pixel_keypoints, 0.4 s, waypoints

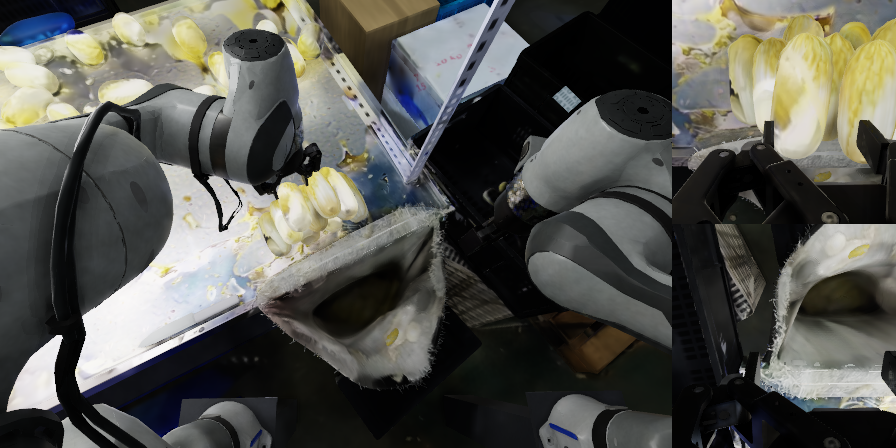R 274 27 629, 0 38 93, -89 42 -17, 88. L -94 -75 711, 0 38 92, 89 -42 17, 63. Camera 830, 0 -38 -92

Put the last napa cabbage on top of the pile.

R682482500672505499626540501 L392424500427443513391499487
